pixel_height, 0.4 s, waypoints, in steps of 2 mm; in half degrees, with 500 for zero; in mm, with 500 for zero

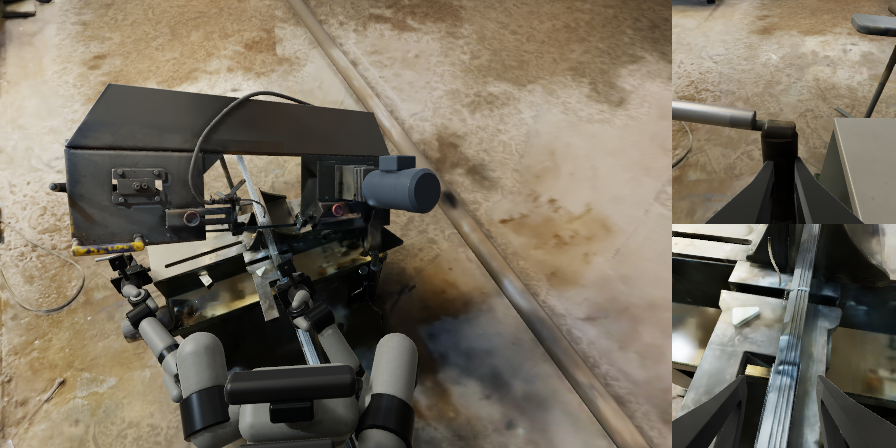R -135 1079 499, -43 58 69, 85 -1 53, 44. L -646 1137 586, -36 30 88, 92 -1 38, 12. Camera 1725, 1 84 55, 100 -1 0

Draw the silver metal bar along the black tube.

R287281323500500500501 L130268292500497501488
